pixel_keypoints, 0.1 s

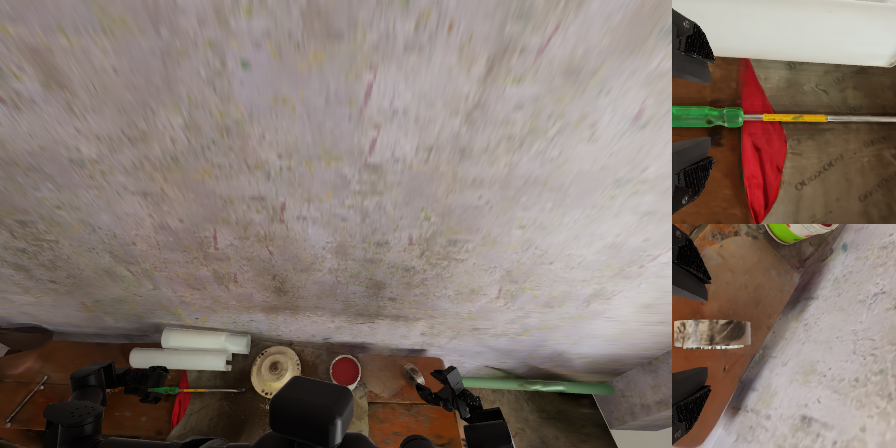R 337 586 1192, -40 2 92, 84 -39 38, 60. L -660 617 1202, 17 53 83, 1 84 -54, 50. Camera 1390, 0 -69 -73

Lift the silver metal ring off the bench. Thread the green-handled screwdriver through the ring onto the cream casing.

R611753500579741498597721502 L307738498325761495331726501
